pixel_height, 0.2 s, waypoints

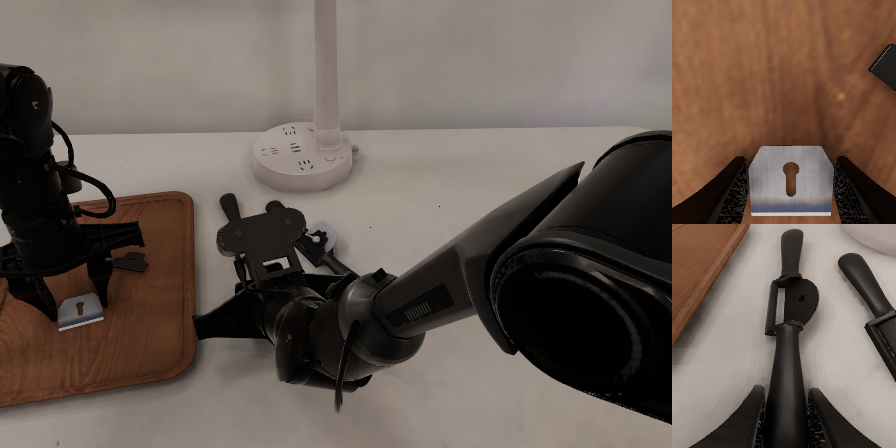R -80 456 437, -32 53 78, 93 1 37, 22. L -276 450 416, -2 100 4, 93 0 37, 44. Camera 468, 0 64 77, 100 0 0

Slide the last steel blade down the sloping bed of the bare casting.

R264289012500501500497 L072280046499502500495
